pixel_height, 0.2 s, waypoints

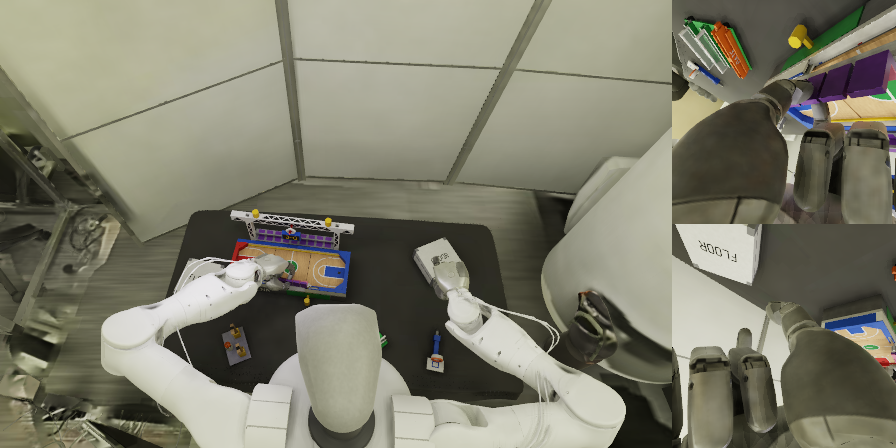R 333 1103 531, 9 86 50, -14 51 -85, 28, tips -50 -72 197, -46 -106 197, -28 -73 99, -8 -77 94, 10 -84 84. L -127 1190 539, 34 94 -5, 15 0 99, 5, tips -43 86 188, -43 98 186, -28 77 99, -7 79 94, 11 85 83. Camera 1320, 2 84 54, 100 -2 0

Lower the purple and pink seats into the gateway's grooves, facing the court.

R438273217500500500501t500500500i501502499r500500500 L284282123500496500495i500500500m500500500r500500500
